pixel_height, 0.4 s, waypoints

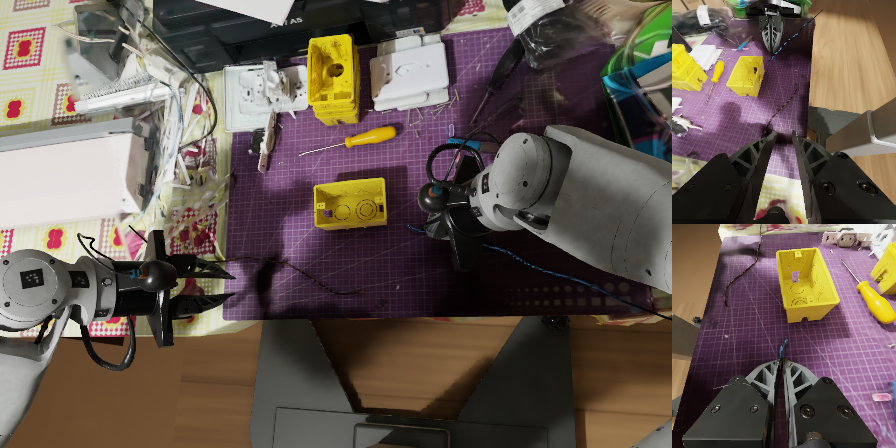R -71 842 229, -57 82 5, 10 1 100, 3. L -336 770 147, 63 76 14, 17 4 -98, 25. Camera 860, -23 94 27, 97 23 0

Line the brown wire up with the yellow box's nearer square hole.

R421199017501467500497 L291283067496533509499
